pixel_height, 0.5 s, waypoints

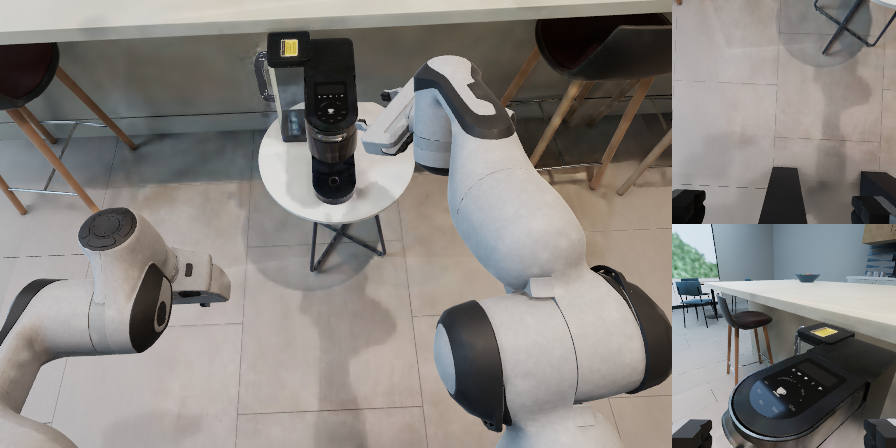R 64 713 645, -75 38 54, 58 -1 81, 78. L -293 775 264, -1 100 0, 100 1 5, 78. Camera 1082, -2 88 47, 100 2 0

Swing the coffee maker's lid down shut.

R374109367500500500500
